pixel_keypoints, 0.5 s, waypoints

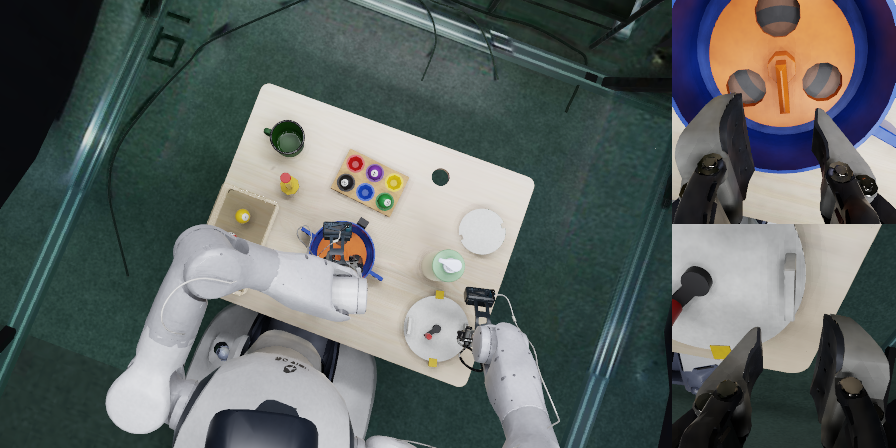R 339 279 1424, -1 8 100, 99 12 0, 29. L 16 88 1420, 1 -25 97, 100 1 -1, 35. Camera 1535, 0 -8 -100

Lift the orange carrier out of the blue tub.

R647674500622664500645667500 L507576542518550538493551538
